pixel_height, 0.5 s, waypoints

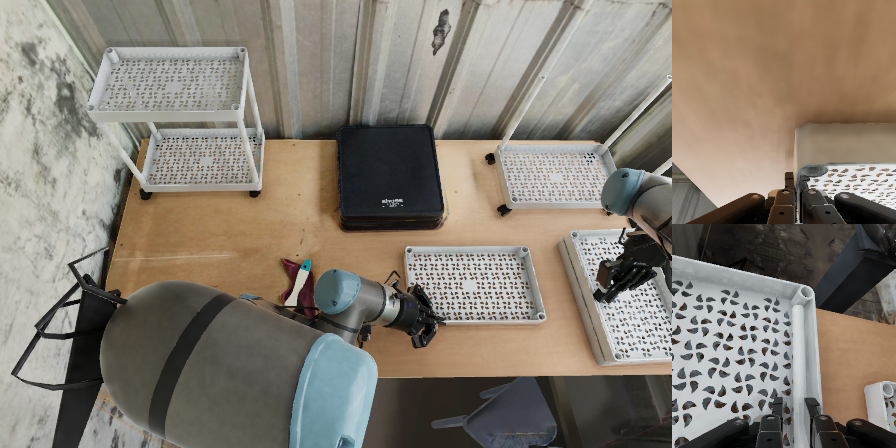R 587 830 272, -25 86 -44, -95 -30 -5, 20. L 235 865 223, 74 67 1, -1 0 100, 4. Camera 891, 2 88 47, 100 -2 0

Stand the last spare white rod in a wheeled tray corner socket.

R608295059501501477499 L438322026500500500496
